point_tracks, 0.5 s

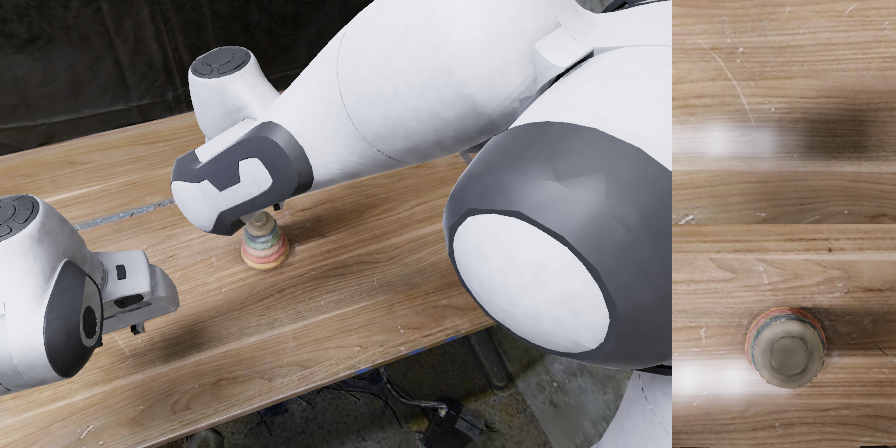R -129 -23 759, 0 56 83, 93 -30 20, 57. L -312 155 667, 0 57 82, 93 -29 20, 44. Camera 796, 0 -57 -82
0: (243.9, 159.4, 0.659)
1: (232.6, 216.6, 0.751)
2: (278.8, 202.8, 0.766)
10: (77.9, 295.6, 0.569)
11: (138.9, 325.6, 0.674)
12: (92.2, 341.0, 0.661)

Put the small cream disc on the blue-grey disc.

0: (246.1, 159.7, 0.650)
1: (234.9, 218.1, 0.741)
2: (281.4, 204.3, 0.756)
10: (77.7, 295.8, 0.568)
11: (139.5, 325.5, 0.674)
12: (91.4, 341.2, 0.660)
